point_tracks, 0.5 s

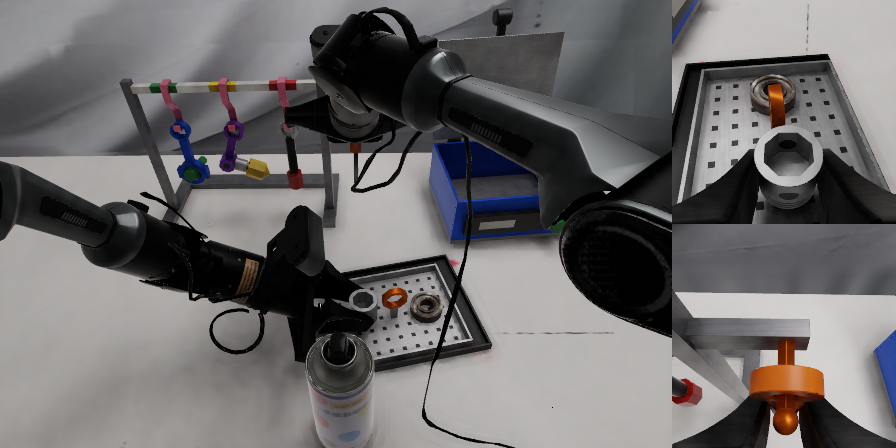R 26 -123 599, 6 8 100, 100 1 -6, 15. L 27 101 538, 89 29 36, 8 67 -74, 34. Camera 480, -5 -73 -68
0: (354.1, 100.7, 0.480)
1: (342.3, 132.2, 0.600)
2: (368.8, 132.1, 0.598)
10: (263.9, 283.5, 0.495)
11: (360.7, 326.3, 0.519)
12: (355.5, 290.3, 0.558)

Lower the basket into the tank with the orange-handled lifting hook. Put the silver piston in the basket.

0: (353.3, 104.5, 0.481)
1: (346.0, 135.7, 0.601)
2: (364.3, 135.5, 0.600)
10: (266.5, 292.3, 0.506)
11: (360.9, 330.0, 0.533)
12: (356.7, 301.0, 0.564)
